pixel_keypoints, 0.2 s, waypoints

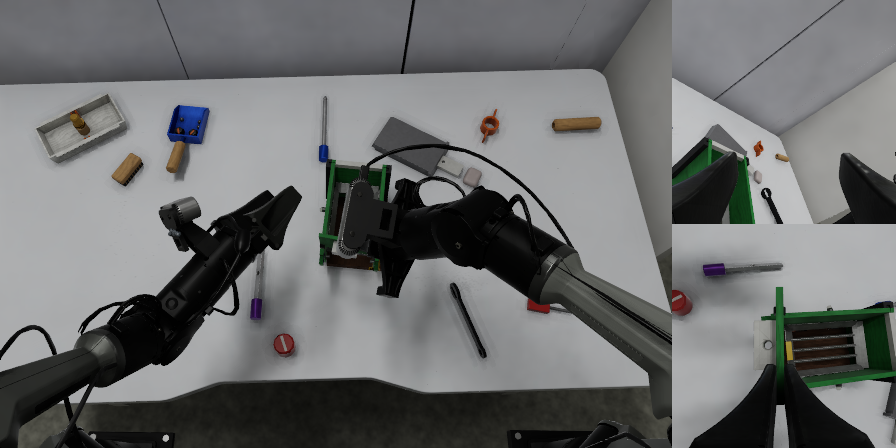R 40 25 719, -47 13 87, 19 -95 24, 5. L -76 -31 691, 61 -72 33, 47 -1 -88, 73. Camera 853, -1 -40 -92

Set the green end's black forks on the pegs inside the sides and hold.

R585525522531548522534526519 L361568498450479509418467494
